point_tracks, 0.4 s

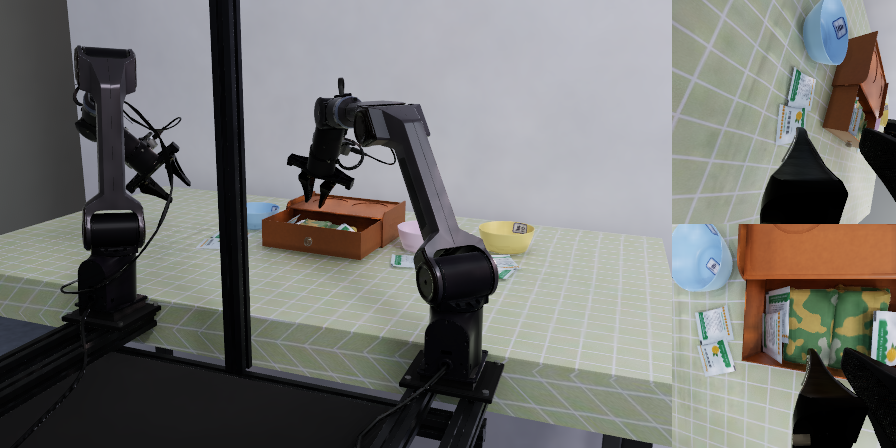R -43 -54 1415, -16 76 63, 89 38 -24, 24. L -350 -77 1469, 64 62 46, 75 -64 -18, 50. Camera 419, 0 -97 -25
0: (324.1, 151.1, 1.340)
1: (306.7, 194.4, 1.421)
2: (325.1, 202.1, 1.410)
10: (134.6, 152.1, 1.414)
11: (188.0, 178.6, 1.463)
12: (165.6, 199.0, 1.475)

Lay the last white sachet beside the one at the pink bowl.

0: (310.9, 166.5, 1.371)
1: (287.3, 204.7, 1.449)
2: (303.1, 214.7, 1.441)
10: (134.6, 152.1, 1.414)
11: (188.1, 178.5, 1.463)
12: (165.6, 199.0, 1.475)
